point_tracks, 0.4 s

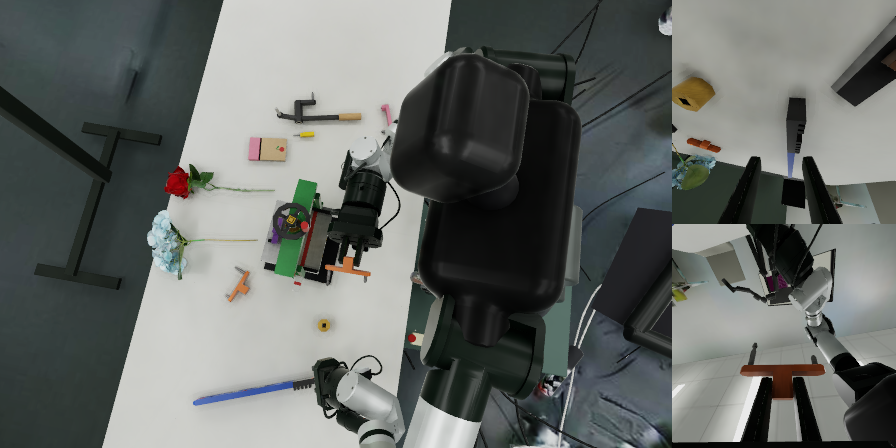R 28 72 916, -23 89 -41, 96 14 -23, 20. L -45 389 1103, -46 14 87, 13 99 -9, 42. Camera 1250, 0 -22 -97
0: (361.4, 208.2, 0.964)
1: (340.3, 257.1, 0.920)
2: (358.9, 260.2, 0.911)
10: (340.6, 388.8, 0.998)
11: (319.4, 392.5, 1.100)
12: (316.3, 367.0, 1.106)

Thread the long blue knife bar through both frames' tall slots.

0: (361.4, 208.2, 0.965)
1: (344.8, 257.8, 0.918)
2: (354.2, 259.4, 0.914)
10: (340.3, 385.5, 1.021)
11: (318.5, 397.1, 1.113)
12: (314.6, 371.3, 1.126)
